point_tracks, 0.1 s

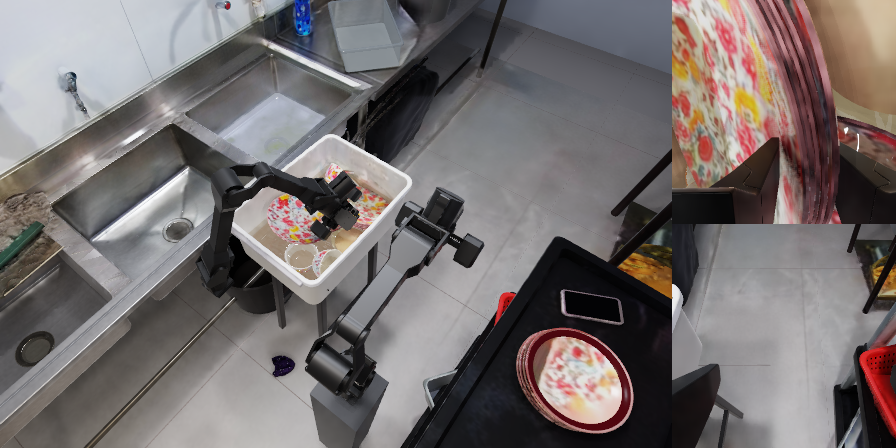R 249 13 941, 46 -12 88, 79 50 -35, 86. L 23 -24 1310, 35 22 91, -62 79 5, 18. Camera 1062, 0 -57 -82
0: (431.6, 237.3, 0.836)
1: (425.1, 218.0, 0.960)
2: (466.2, 241.6, 0.923)
10: (329.5, 206.8, 1.201)
11: (339.5, 221.2, 1.311)
12: (346.8, 211.8, 1.309)

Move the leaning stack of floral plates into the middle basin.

0: (431.5, 237.4, 0.836)
1: (425.1, 218.0, 0.960)
2: (466.2, 241.5, 0.923)
10: (330.0, 204.8, 1.195)
11: (341.4, 217.6, 1.305)
12: (345.3, 212.6, 1.304)
